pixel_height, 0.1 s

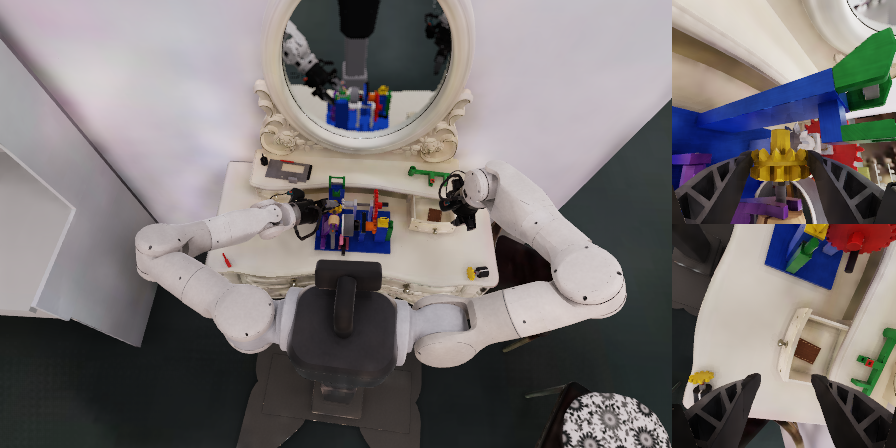R 351 1009 568, -9 98 20, -23 -21 95, 46. L -4 1124 653, 76 47 45, 55 -83 -6, 45. Camera 1242, 1 88 47, 100 -1 0

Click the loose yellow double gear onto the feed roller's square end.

R453214232500500500501 L333208117500500500455
